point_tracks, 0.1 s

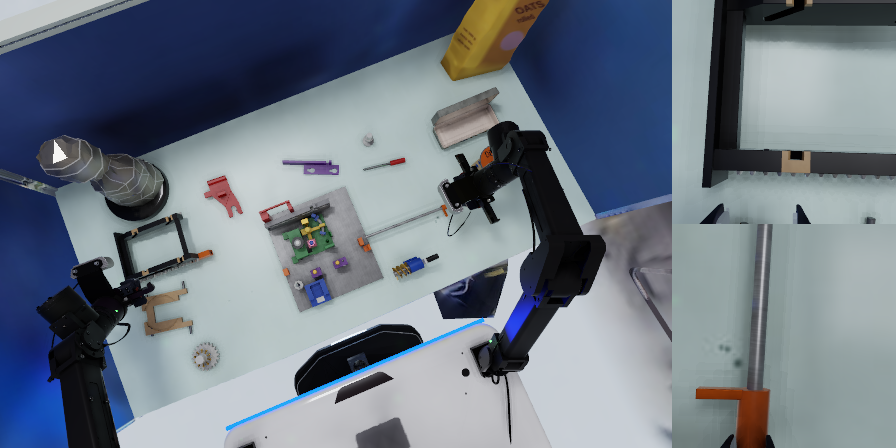R 280 -51 946, -40 38 83, -38 -90 23, 13. L -451 135 873, -7 -34 94, 93 -36 -6, 30. Camera 968, 0 -15 -99
0: (490.6, 178.7, 0.846)
1: (457.0, 208.8, 0.942)
2: (450.9, 196.6, 0.949)
10: (104.5, 316.1, 0.761)
11: (140.6, 281.4, 0.871)
12: (120.2, 289.5, 0.874)

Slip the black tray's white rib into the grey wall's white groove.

0: (490.7, 178.7, 0.846)
1: (455.9, 206.4, 0.944)
2: (452.1, 199.0, 0.948)
10: (99.1, 308.2, 0.771)
11: (135.8, 274.3, 0.881)
12: (115.6, 282.0, 0.885)
